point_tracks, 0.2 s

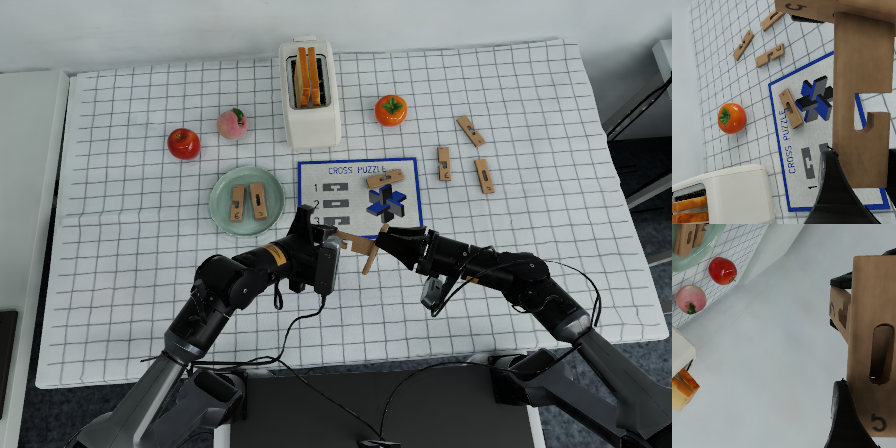R 82 23 698, -93 -29 21, -30 31 -90, 28. L -13 25 726, 57 -23 79, -13 92 37, 28. Camera 974, -1 -31 -95
0: (459.0, 260.7, 0.672)
1: (389.0, 233.4, 0.719)
2: (383.3, 243.4, 0.676)
10: (280.7, 259.5, 0.632)
11: (326.5, 251.3, 0.735)
12: (330.0, 225.7, 0.717)

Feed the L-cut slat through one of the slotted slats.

0: (459.3, 260.7, 0.672)
1: (387.7, 235.9, 0.707)
2: (385.4, 240.0, 0.688)
10: (281.5, 259.3, 0.632)
11: (327.4, 244.3, 0.731)
12: (329.0, 233.7, 0.724)
